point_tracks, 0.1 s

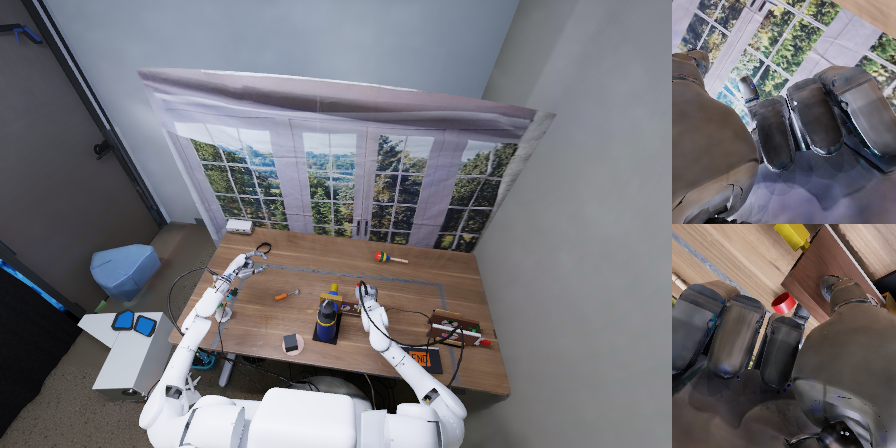R 108 359 1257, 8 68 73, -19 73 -66, 10, tips -40 -159 223, -38 -176 223, -17 -148 123, 4 -150 118, 19 -160 112. L -294 161 1190, 90 8 44, -27 -70 67, 31, tips -69 139 224, -69 180 224, -34 144 124, -13 145 122, 3 152 113. Camera 1280, 4 -69 -72
0: (360.1, 291.6, 1.170)
1: (360.9, 302.2, 1.267)
2: (360.0, 308.3, 1.248)
3: (-0.040, -0.159, 0.223)
4: (-0.038, -0.176, 0.223)
5: (-0.017, -0.148, 0.123)
6: (0.004, -0.150, 0.118)
7: (0.019, -0.160, 0.112)
10: (235.6, 261.9, 1.137)
11: (265.1, 257.7, 1.207)
12: (266.4, 267.3, 1.173)
13: (-0.069, 0.139, 0.224)
14: (-0.069, 0.180, 0.224)
15: (-0.034, 0.144, 0.124)
16: (-0.013, 0.145, 0.122)
17: (0.003, 0.152, 0.113)

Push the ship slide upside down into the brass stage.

0: (358.6, 291.3, 1.172)
1: (359.0, 303.2, 1.266)
2: (358.3, 307.3, 1.252)
4: (-0.038, -0.175, 0.222)
10: (235.6, 261.9, 1.137)
11: (265.1, 257.4, 1.208)
12: (266.4, 267.6, 1.172)
